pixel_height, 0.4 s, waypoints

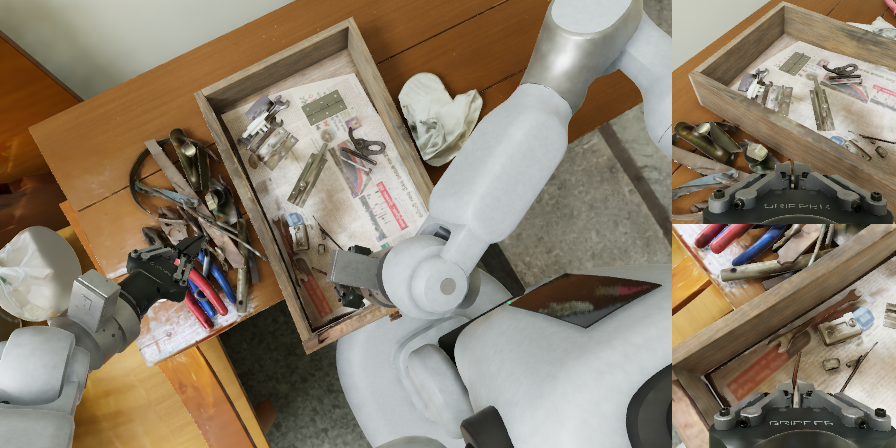R -7 855 60, -37 92 8, 19 -1 98, 5. L -201 759 109, 37 71 60, 85 0 -53, 4. Camera 906, 0 99 17, 100 0 0

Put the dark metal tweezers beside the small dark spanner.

R392202106499551502495 L202238146500500500501
